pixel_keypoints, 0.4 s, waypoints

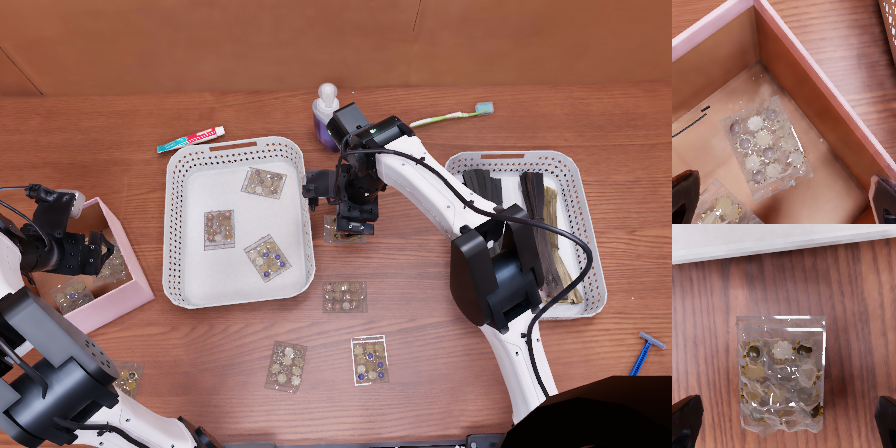R 20 -20 932, -23 42 88, 0 -90 43, 82. L -426 40 851, 14 -2 99, 98 11 -14, 82. Camera 896, 0 -42 -91

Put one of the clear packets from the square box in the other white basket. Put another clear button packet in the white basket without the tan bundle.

R531441503512529500511451504 L198543500279541499223530500
